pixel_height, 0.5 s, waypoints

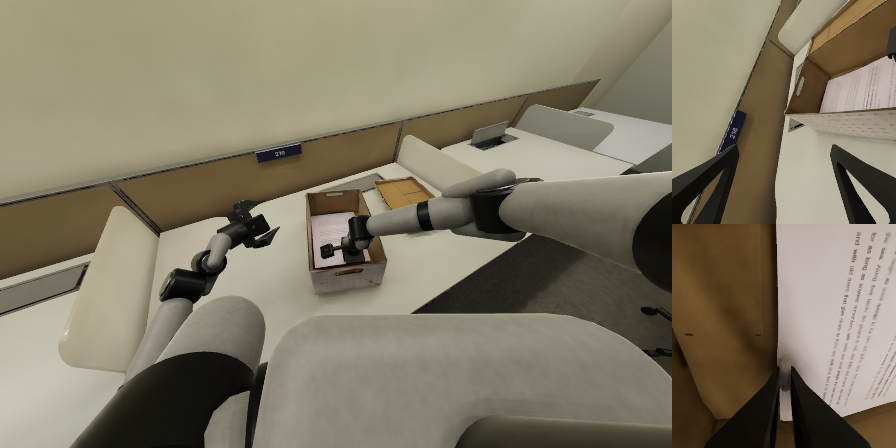R 54 605 391, -3 99 11, -14 -11 98, 9. L -195 377 395, 53 20 82, 40 80 -45, 84. Base. Camera 642, 0 72 69, 100 0 0

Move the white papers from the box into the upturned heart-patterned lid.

R359223205562475516491 L269216265 B500500500
